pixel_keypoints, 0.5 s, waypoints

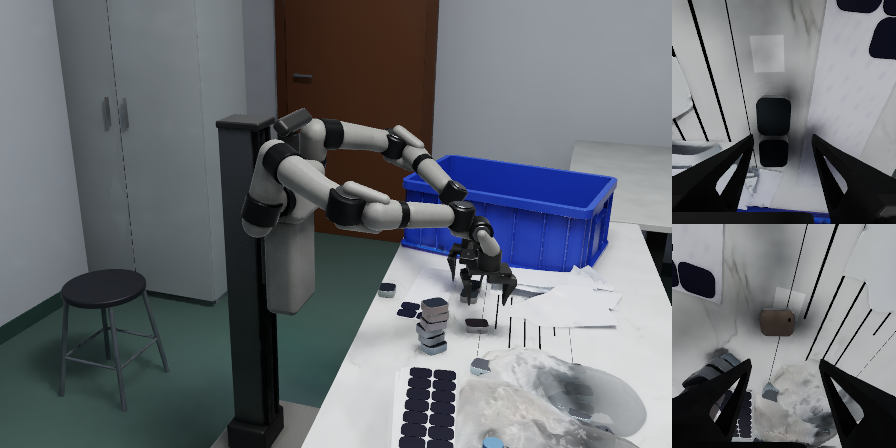R 374 191 1738, 0 94 34, 100 1 -2, 82. L 368 154 1960, -7 96 26, -96 -14 25, 71. Base. Camera 871, 0 -94 -34

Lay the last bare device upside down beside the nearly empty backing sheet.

R653550499627616499671617499 L626496521597546489630564499 B500500500
